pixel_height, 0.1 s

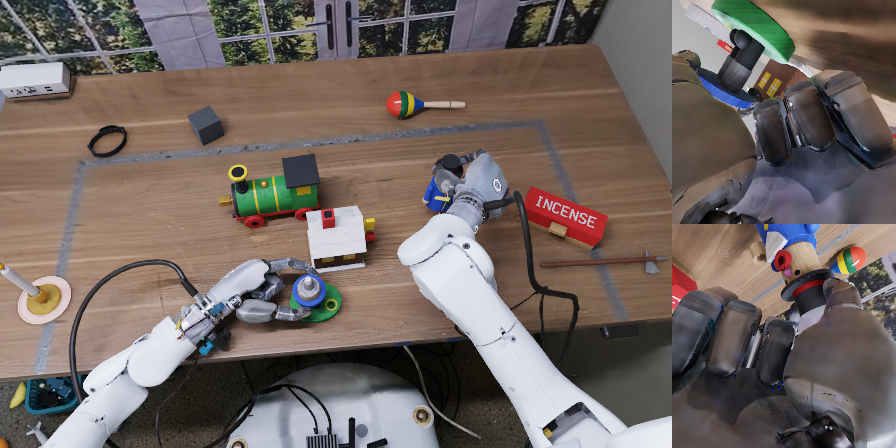R 205 730 546, -25 71 65, -94 -3 -34, 30, tips -45 -150 226, -43 -190 227, -17 -148 123, 4 -150 118, 19 -160 112. L -50 825 337, 90 42 -11, 12 -1 99, 54, tips -74 129 225, -76 197 225, -34 144 125, -13 145 122, 3 153 113. Camera 879, 0 86 50, 100 0 0

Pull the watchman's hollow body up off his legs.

R456151138500526500470t500500500i500500500 L307297048499500501457t500500500
